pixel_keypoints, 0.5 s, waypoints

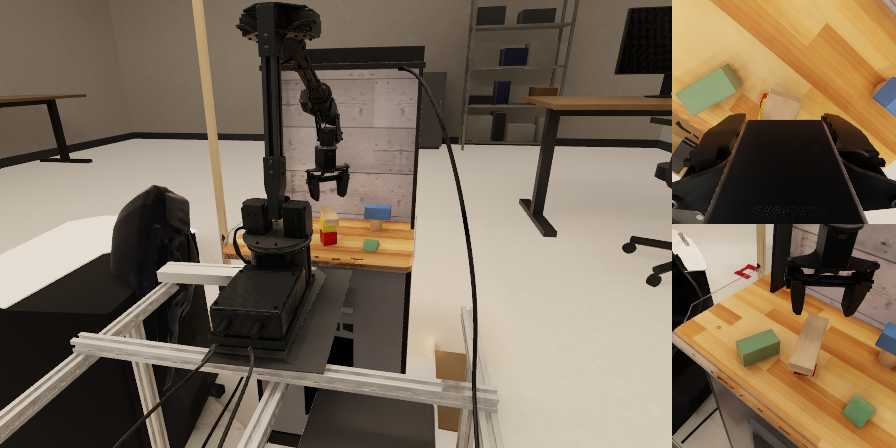R -16 -67 850, 1 94 35, 89 -17 43, 51. Camera 341, -1 -94 -35

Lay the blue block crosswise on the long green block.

R529370540520458519534445555
